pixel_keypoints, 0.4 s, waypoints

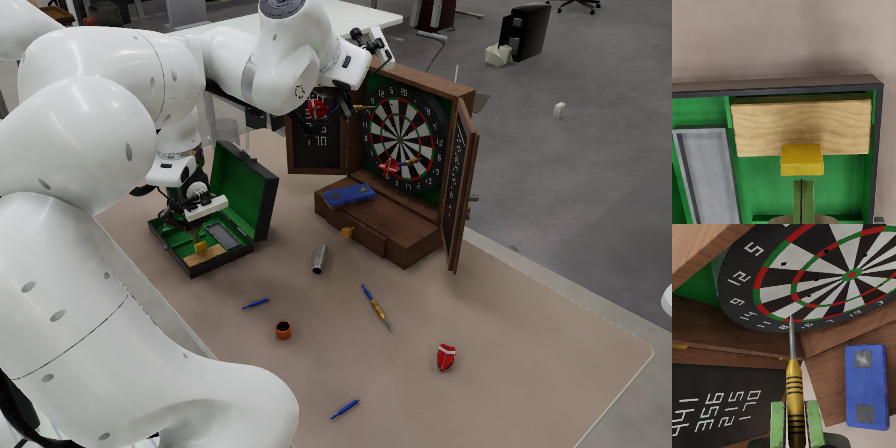R 23 -231 1052, 28 23 93, 38 86 -33, 10. L -297 26 1116, 0 82 58, -77 37 -52, 0. Camera 720, 0 -82 -58

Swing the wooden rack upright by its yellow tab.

R489291462498339464501352466 L355450483362525485367522482
